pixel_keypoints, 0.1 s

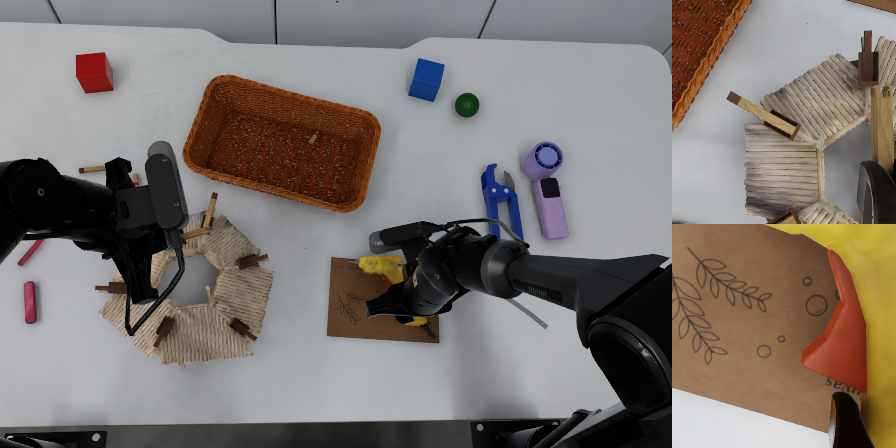R 111 123 843, -10 37 92, 96 -22 19, 29. L -192 16 670, 34 15 93, 28 93 -25, 6. Camera 862, 7 -38 -92

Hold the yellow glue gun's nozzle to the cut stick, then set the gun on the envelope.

R595596506571634508584628501 L225526479300544492298519486
